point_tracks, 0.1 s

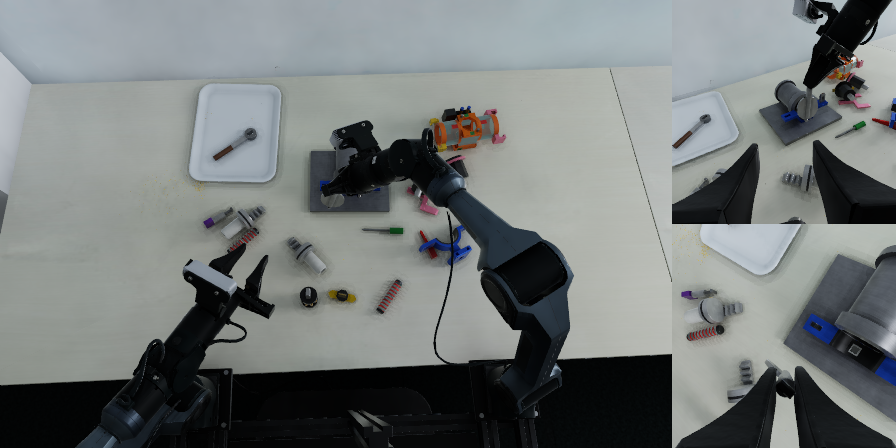R 9 -80 921, -51 10 85, 78 -35 51, 12. L -144 56 807, 45 -71 54, 88 45 -15, 43. Camera 993, 1 -34 -94
0: (376.2, 170.9, 0.819)
1: (334.1, 185.6, 0.913)
2: (346.6, 180.7, 0.929)
10: (210.8, 313.3, 0.743)
11: (268.0, 265.0, 0.802)
12: (237.0, 248.3, 0.812)

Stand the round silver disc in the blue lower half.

0: (378.3, 165.2, 0.831)
1: (345.8, 175.0, 0.937)
2: (353.1, 169.4, 0.944)
10: (208.6, 315.2, 0.746)
11: (263.3, 264.0, 0.804)
12: (232.0, 248.9, 0.812)
